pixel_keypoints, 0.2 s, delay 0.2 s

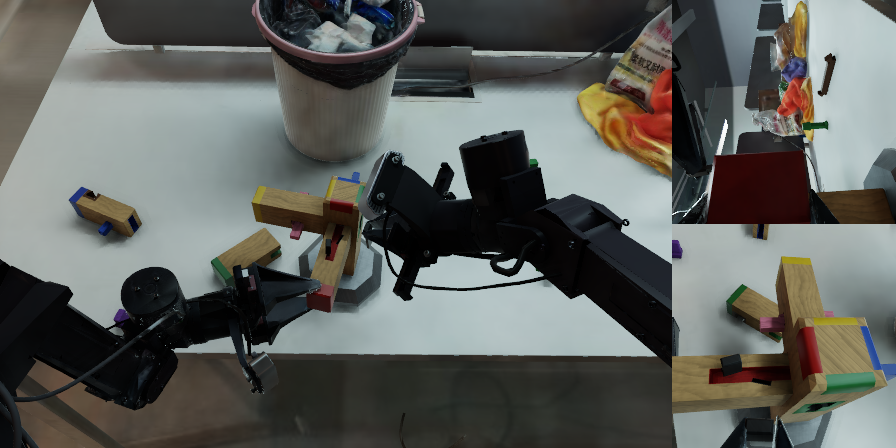R 47 9 631, -71 5 70, 39 -80 45, 12. L -34 89 653, 97 -19 16, -2 58 81, 44. Camera 716, 2 -58 -81

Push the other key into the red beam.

R604492496512496492521478485 L379636500474618492473591509
